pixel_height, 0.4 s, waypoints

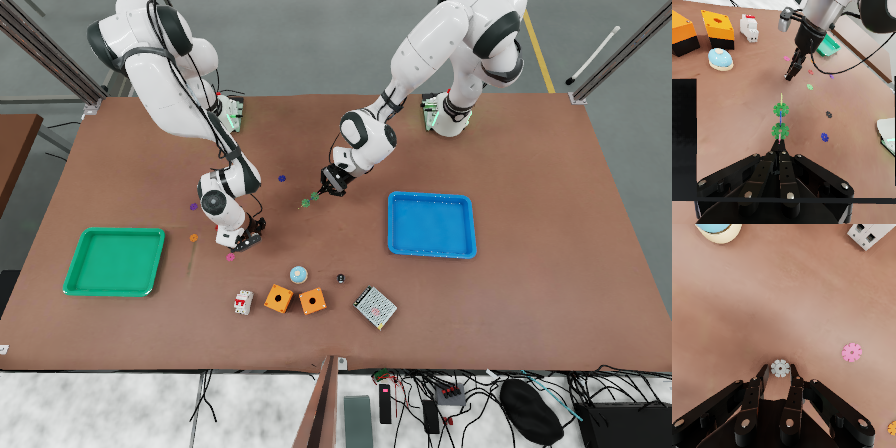R -336 1027 322, -1 100 1, -86 0 -51, 38. L -67 934 467, -65 75 -14, -60 -38 70, 2. Camera 1043, -1 94 34, 100 1 0

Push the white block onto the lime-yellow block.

R255236009499500500499 L321191109500500501498
